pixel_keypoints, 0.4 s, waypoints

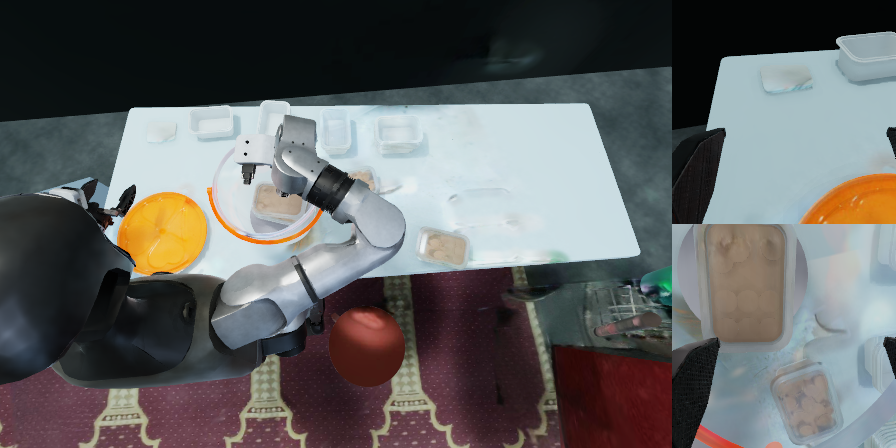R -97 -100 628, -24 10 97, 9 -99 12, 81. L -477 -83 701, 16 -83 53, 99 15 -7, 82. Camera 764, 0 -27 -96

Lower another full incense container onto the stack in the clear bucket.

R492329416469396443474305409 L247513500
